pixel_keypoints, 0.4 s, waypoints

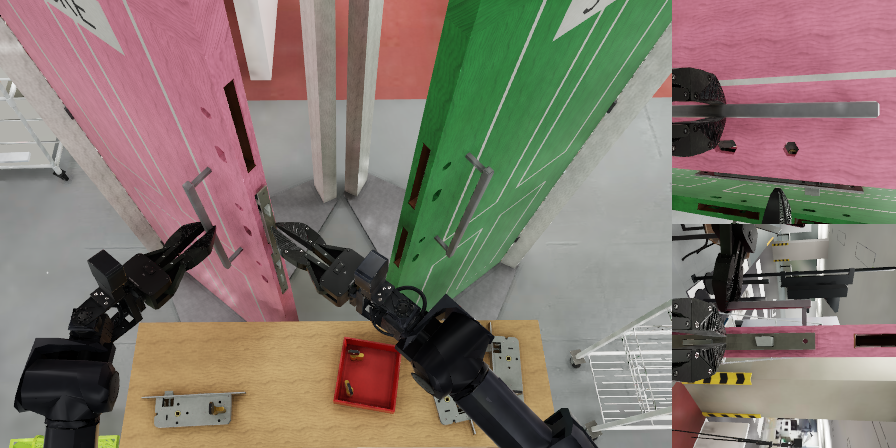R -97 11 920, -79 -55 28, 62 -70 35, 8. L -231 9 973, 61 -62 49, 78 55 -28, 14. Camera 1148, 0 -44 -90

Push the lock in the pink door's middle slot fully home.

R497567501439513503447500501 L323573500377513502370503498
